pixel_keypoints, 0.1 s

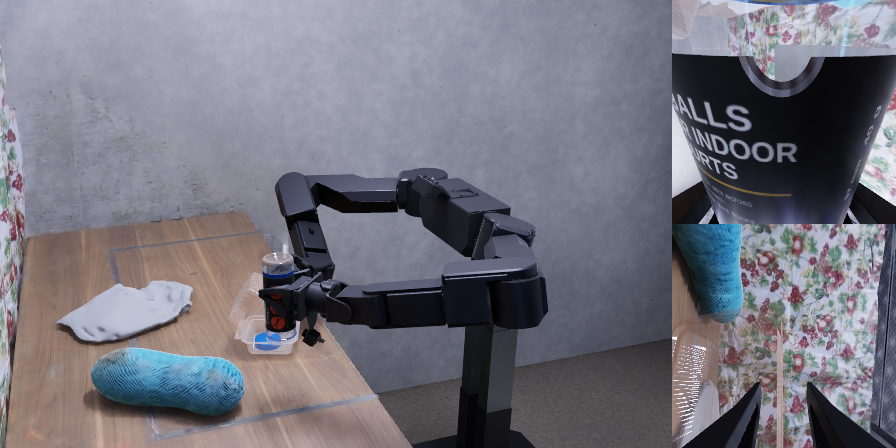R -159 135 1748, -72 6 -69, 24 -91 -33, 35. L -128 129 1496, -90 -15 40, -43 31 -85, 60. Base. Camera 888, 0 -94 -34

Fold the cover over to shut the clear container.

R476572507435596507441561507 L490613500431601512441590489 B500500500
